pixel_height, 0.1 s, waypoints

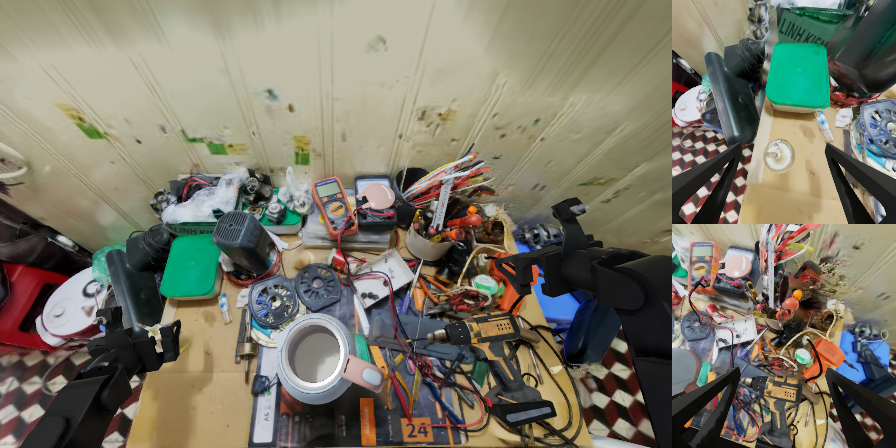R 343 450 193, -16 82 55, 96 1 27, 99. L -382 599 94, -11 72 69, 99 -1 16, 95. Base. Camera 730, 0 86 50, 100 0 0

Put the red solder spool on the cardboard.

R525257280500500500500 L136322198501502502502 B500500500
